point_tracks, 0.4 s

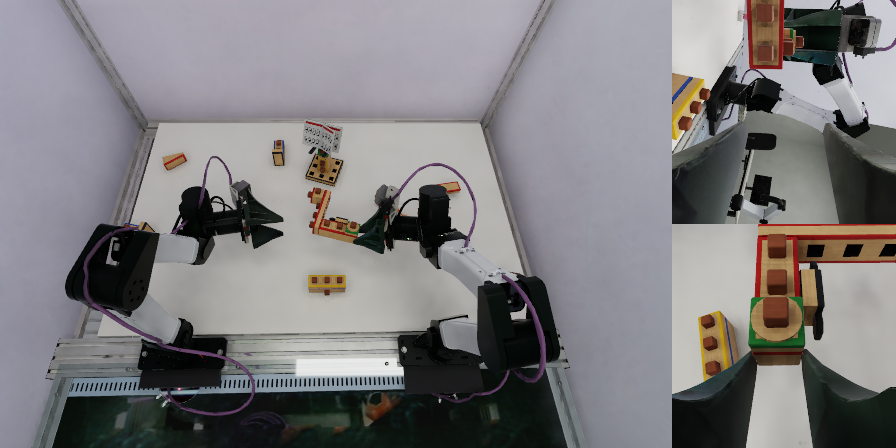R 57 26 888, -96 -6 29, 23 -75 62, 31. L -138 3 868, 97 -14 21, 8 -63 -77, 54. Camera 928, 2 -48 -88
0: (409.0, 238.3, 0.853)
1: (357.1, 243.0, 0.872)
2: (361.1, 226.9, 0.903)
10: (226.6, 232.5, 0.843)
11: (277.6, 215.1, 0.839)
12: (279.1, 234.5, 0.897)

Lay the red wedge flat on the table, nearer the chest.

0: (420.5, 250.5, 0.887)
1: (372.5, 243.9, 0.925)
2: (374.9, 237.5, 0.935)
10: (219.3, 232.1, 0.837)
11: (269.6, 209.8, 0.845)
12: (270.1, 227.3, 0.905)
